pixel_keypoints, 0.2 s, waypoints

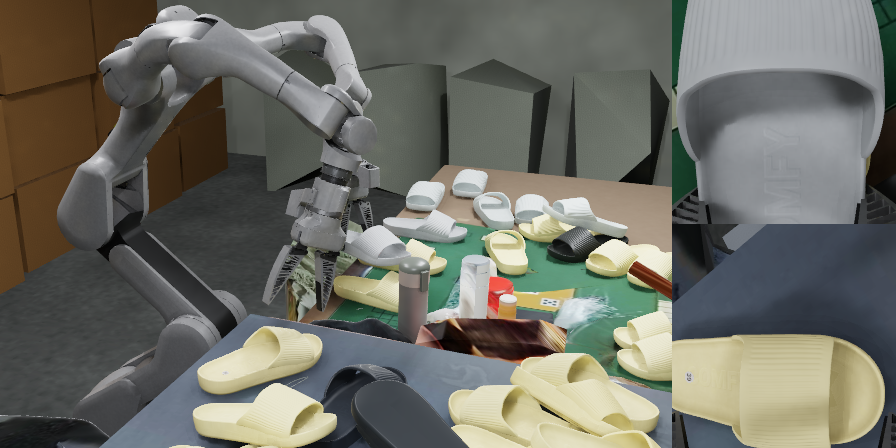R -77 148 1503, -30 95 11, 75 17 64, 117. L 51 48 2086, 9 98 15, -74 17 -65, 91. Camera 879, 0 -94 -34

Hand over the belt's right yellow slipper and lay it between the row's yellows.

R478527500428610500488622501 L522454514513526515540516513
